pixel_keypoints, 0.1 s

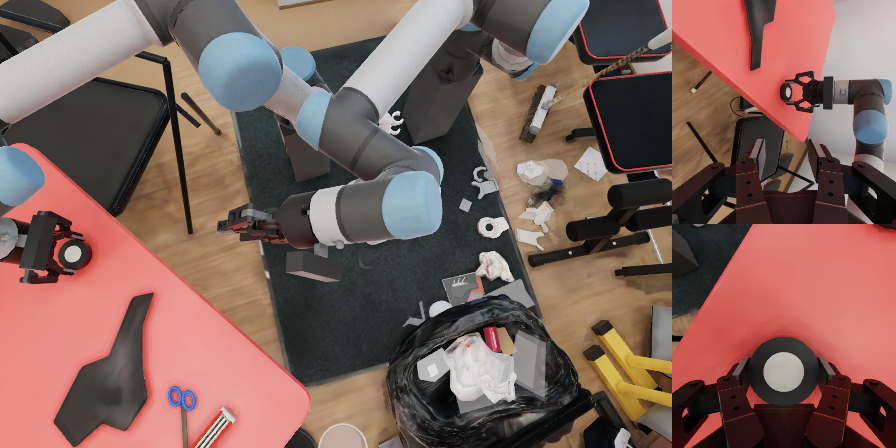R -535 61 841, 17 23 96, -10 97 -22, 57. L -147 10 627, -85 12 51, -52 -24 -82, 40. Camera 1583, 0 -21 -98

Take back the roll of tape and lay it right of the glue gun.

R185527503242524500236564506 L468496500390504503416516497
